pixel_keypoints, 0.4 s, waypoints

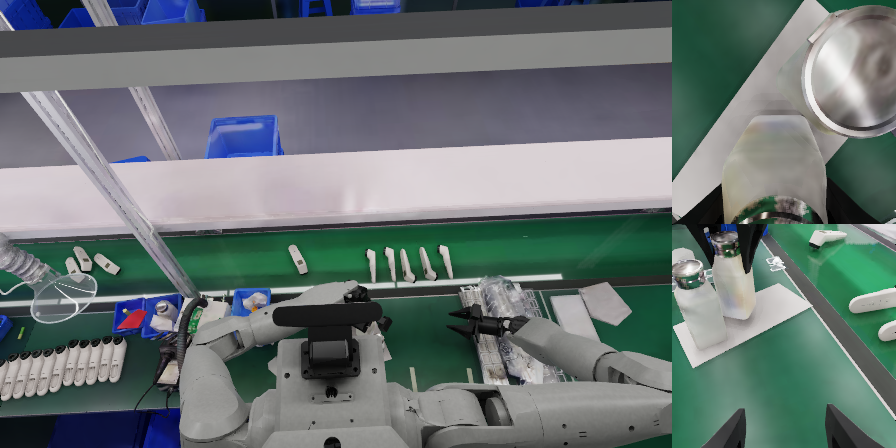R 383 321 1272, -88 -1 48, 31 -79 53, 41. L 105 347 1326, 23 65 73, -55 70 -45, 48. Camera 1400, -2 -57 -82

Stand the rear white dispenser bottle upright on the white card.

R653651500613659498616629502 L523627514522668508535636517
